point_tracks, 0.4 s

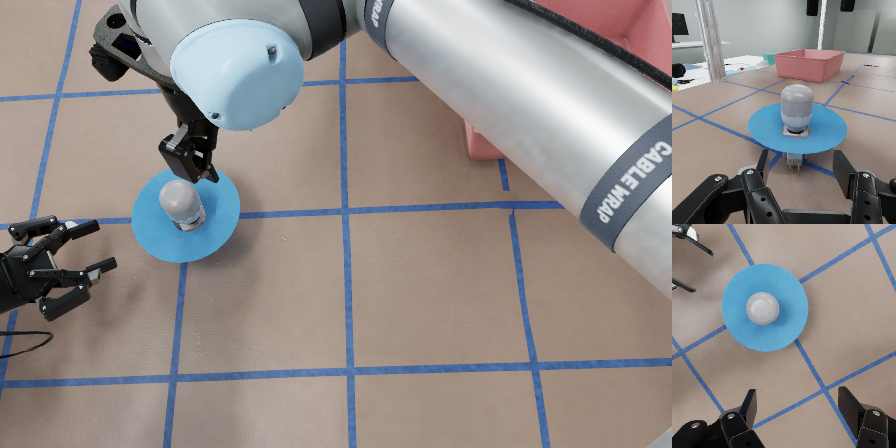R -126 -86 674, 4 41 91, 46 -82 35, 75. L -315 28 778, 84 -37 40, 52 77 -36, 62. Camera 798, -4 -40 -91
0: (201.3, 85.4, 0.565)
1: (205.6, 182.7, 0.657)
2: (248.7, 119.3, 0.690)
10: (6.3, 281.3, 0.730)
11: (113.0, 269.2, 0.763)
12: (90.6, 221.2, 0.793)

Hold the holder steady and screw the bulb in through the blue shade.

0: (206.3, 80.8, 0.560)
1: (209.7, 179.1, 0.654)
2: (253.2, 115.5, 0.686)
10: (2.7, 281.0, 0.725)
11: (110.3, 269.1, 0.759)
12: (87.7, 220.6, 0.788)
